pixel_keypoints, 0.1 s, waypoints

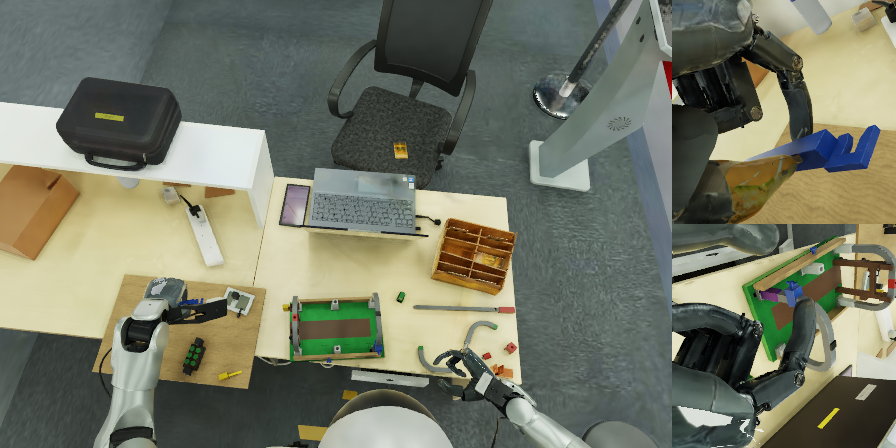R 242 349 1054, -99 16 7, -14 -97 20, 33, tips 27 107 127, 18 146 136, 2 107 74, -19 110 78, -39 109 74. L -392 208 1172, -10 54 84, 23 83 -51, 12, tips 56 -119 109, 56 -139 127, 28 -105 68, 7 -114 72, -12 -119 68. Camera 1320, 1 -46 -89

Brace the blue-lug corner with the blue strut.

R646713511596726500595697499t500500500i500501500r500500500 L343577471359618471359608468t500500500r500500500
